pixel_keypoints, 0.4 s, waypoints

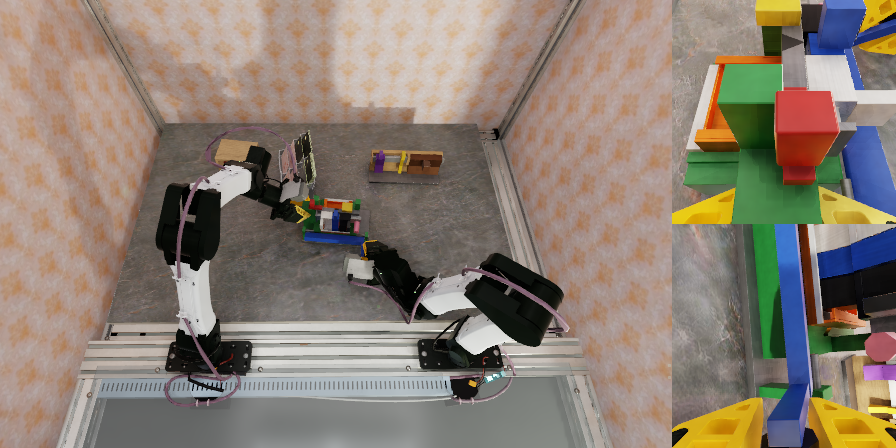R 81 71 986, -40 -46 79, 14 -89 -44, 23. L -81 -39 1012, 83 34 44, -9 87 -49, 28. Camera 953, 1 -49 -87

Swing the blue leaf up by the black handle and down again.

R557590510535563512536546517 L431457505471486512471476498
